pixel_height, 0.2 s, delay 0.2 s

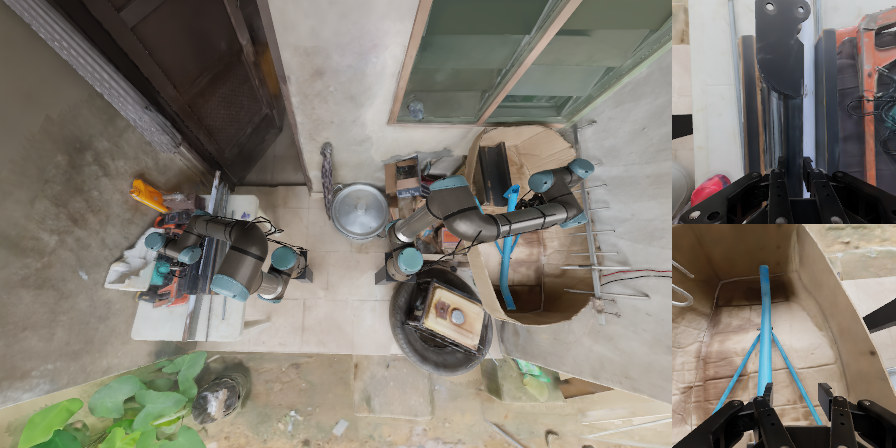R 865 1061 400, -2 98 -21, -99 0 10, 56. L -723 1213 235, -1 100 0, -100 -1 4, 24. Camera 1351, -1 95 32, 100 1 0

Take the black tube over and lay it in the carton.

R523214290500500500499 L197256146500500500476
